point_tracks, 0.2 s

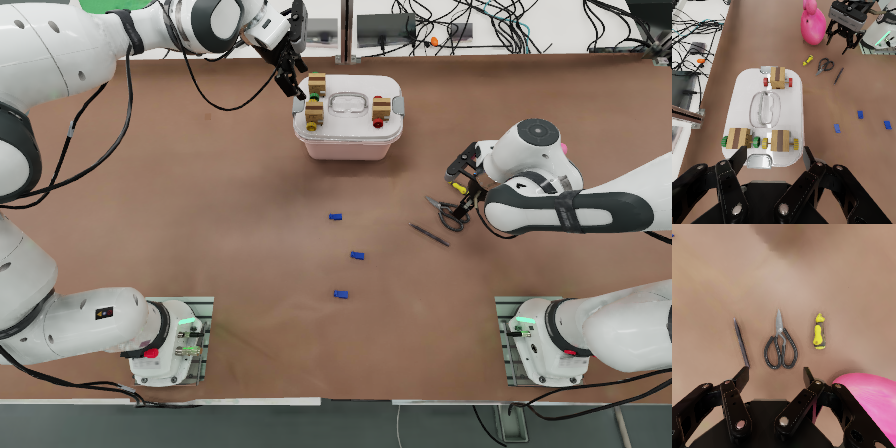R 375 -53 887, 2 33 94, 69 -68 23, 83. L -85 -365 805, 44 29 85, -2 95 -32, 84. Camera 932, -1 -32 -95
0: (483.6, 187.3, 0.774)
1: (454.6, 217.8, 0.875)
2: (476.0, 193.9, 0.899)
10: (276.1, 49.8, 0.702)
11: (302.5, 101.4, 0.788)
12: (304.6, 69.7, 0.821)

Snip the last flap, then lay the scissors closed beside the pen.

0: (484.0, 187.0, 0.774)
1: (454.8, 217.3, 0.876)
2: (476.3, 193.2, 0.899)
10: (273.7, 47.9, 0.694)
11: (300.4, 100.6, 0.779)
12: (302.8, 68.5, 0.812)
